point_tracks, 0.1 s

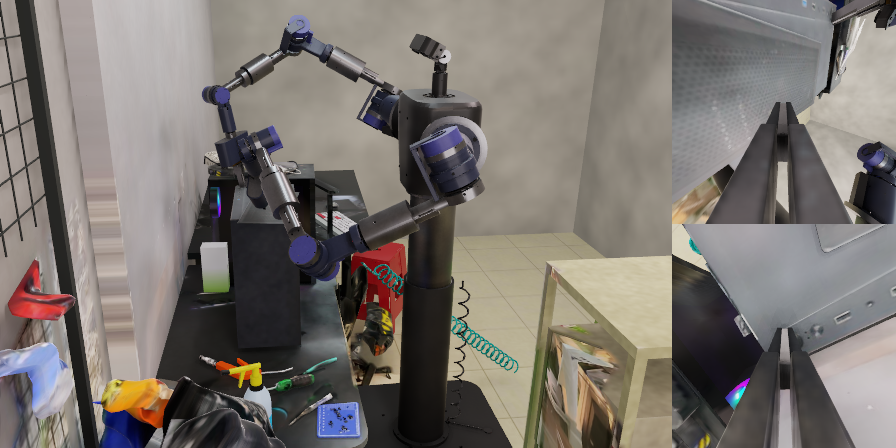R -326 -141 2195, 17 92 35, -40 39 -83, 0. L -204 -90 1930, 10 33 94, 6 -94 33, 0. Camera 1091, 0 -94 -34
0: (234.5, 150.3, 2.153)
1: (243.9, 182.5, 2.203)
2: (240.9, 184.4, 2.187)
10: (260.8, 178.7, 1.817)
11: (269.5, 191.5, 1.933)
12: (268.9, 197.5, 1.926)

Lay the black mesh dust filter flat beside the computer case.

0: (234.6, 150.8, 2.154)
1: (243.9, 182.9, 2.205)
2: (240.9, 184.9, 2.188)
10: (258.5, 190.7, 1.793)
11: (270.4, 194.9, 1.911)
12: (270.1, 201.4, 1.908)
